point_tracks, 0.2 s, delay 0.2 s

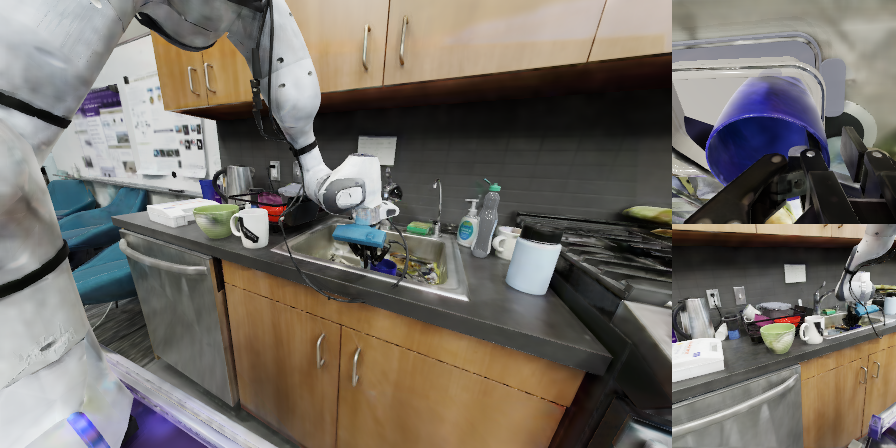R 108 131 672, 13 88 45, -87 -12 49, 22. Camera 422, 3 -96 -28
0: (367.7, 232.5, 0.618)
1: (376.4, 266.6, 0.662)
2: (363.8, 263.8, 0.682)

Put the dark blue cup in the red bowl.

0: (368.7, 234.0, 0.618)
1: (374.3, 266.6, 0.669)
2: (368.4, 265.3, 0.679)
